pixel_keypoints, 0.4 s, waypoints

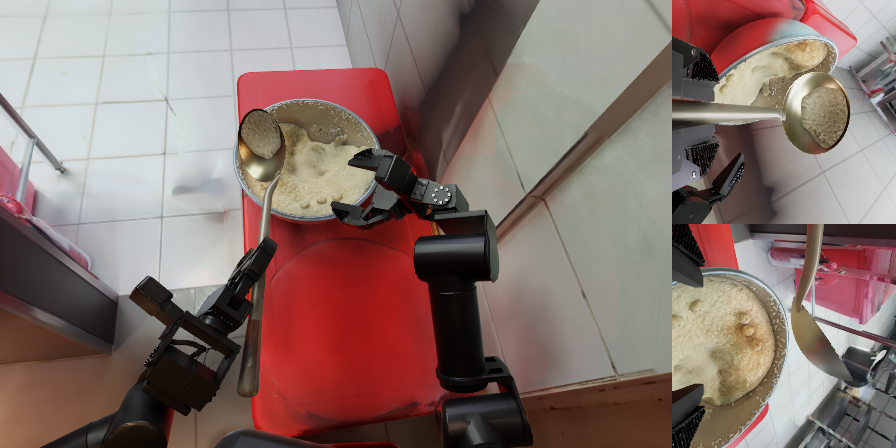R 2 -85 840, -77 -22 60, 38 -91 15, 82. L -132 44 735, 32 -68 66, 60 -40 -70, 20. Camera 931, 8 -45 -89

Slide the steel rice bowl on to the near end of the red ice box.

R538447511494497525496426528 L394617500429534510424540491
